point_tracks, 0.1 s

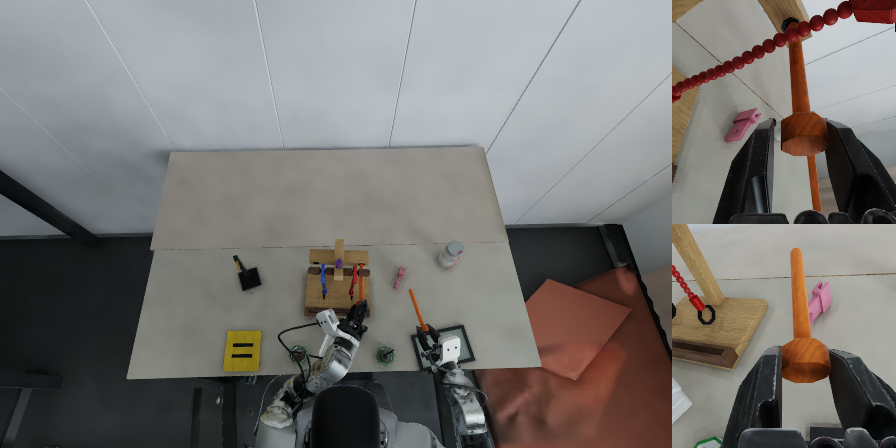R 233 281 951, -32 -66 68, 95 -16 28, 23. L 64 205 919, 40 -71 58, 50 -36 -78, 24. Camera 1104, 1 -44 -90
0: (447.3, 372.1, 0.869)
1: (416.3, 331.6, 0.945)
2: (430.6, 327.6, 0.957)
10: (342.6, 345.9, 0.850)
11: (365.8, 302.2, 0.902)
12: (356.3, 305.3, 0.937)

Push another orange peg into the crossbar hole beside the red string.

0: (447.4, 372.1, 0.869)
1: (418.6, 331.0, 0.946)
2: (428.6, 328.2, 0.955)
10: (342.7, 343.4, 0.853)
11: (365.3, 300.1, 0.907)
12: (356.7, 303.1, 0.939)
